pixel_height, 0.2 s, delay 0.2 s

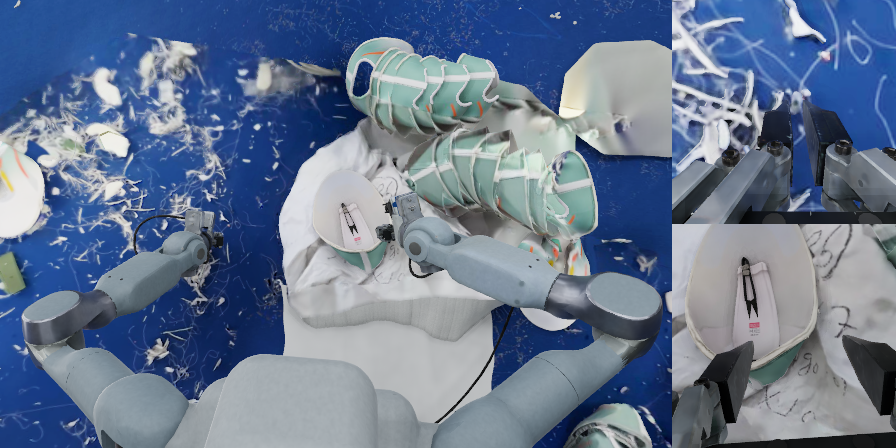R 145 1267 408, -13 91 40, 95 1 30, 60. L -340 1492 449, 3 91 41, 100 0 -8, 9. Camera 1529, 1 95 31, 100 -1 0

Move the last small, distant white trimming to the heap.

R392225262500500500501 L205244033500494500491
